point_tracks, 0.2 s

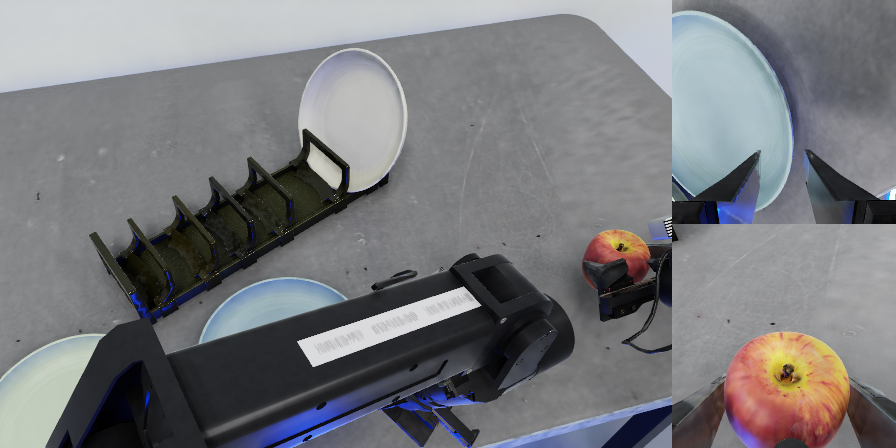R 329 43 674, -28 -21 94, 94 -26 23, 70. L 32 165 587, -38 33 87, 71 70 5, 28. Camera 617, 0 -65 -76
0: (708.5, 293.3, 0.562)
1: (585.1, 270.9, 0.664)
2: (648.7, 250.1, 0.684)
10: (428.6, 374.5, 0.483)
11: (384.1, 402.5, 0.588)
12: (350.9, 370.4, 0.585)

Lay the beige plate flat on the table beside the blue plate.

0: (708.5, 293.3, 0.562)
1: (589.7, 269.4, 0.665)
2: (644.5, 251.5, 0.683)
10: (424.4, 346.0, 0.496)
11: (396.8, 363.6, 0.611)
12: (359.3, 331.3, 0.608)
